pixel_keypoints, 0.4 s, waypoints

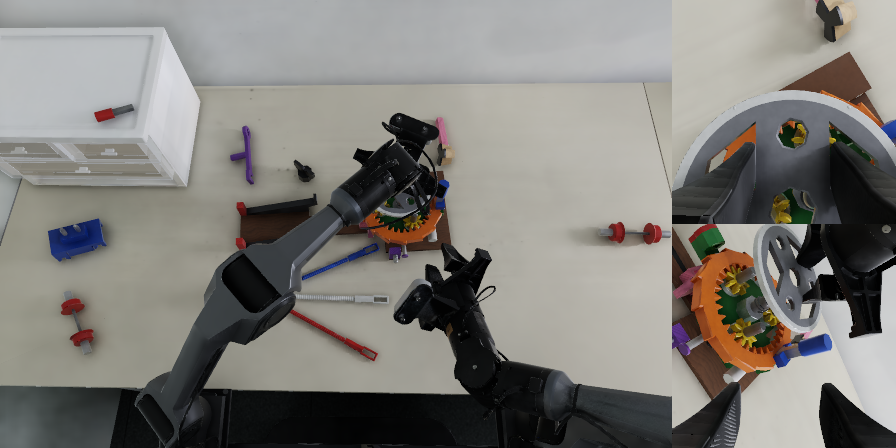R 169 60 818, -11 -63 77, 43 -73 -53, 41. L 123 -92 925, 19 -6 98, 90 41 -15, 38. Camera 989, -4 -37 -93

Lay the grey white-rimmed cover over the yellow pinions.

R625640500592575502615533499 L565431499574437503564430497
